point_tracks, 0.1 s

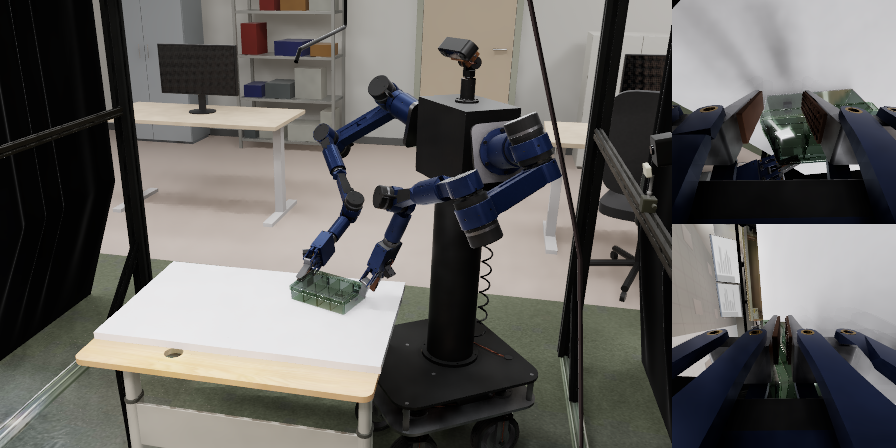R -108 164 2007, -47 60 -65, 12 77 63, 5. L 95 194 1894, -31 78 55, -62 27 -73, 40. Camera 882, 0 -94 -34
0: (320.1, 252.3, 2.085)
1: (301.0, 273.4, 1.999)
2: (302.2, 279.1, 2.015)
10: (382.2, 259.3, 1.828)
11: (362.1, 293.1, 1.872)
12: (374.1, 286.0, 1.916)

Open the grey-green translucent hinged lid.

0: (320.9, 252.4, 2.085)
1: (302.1, 274.3, 2.001)
2: (303.1, 278.8, 2.013)
10: (381.6, 257.9, 1.827)
11: (361.5, 291.6, 1.871)
12: (373.4, 284.8, 1.915)
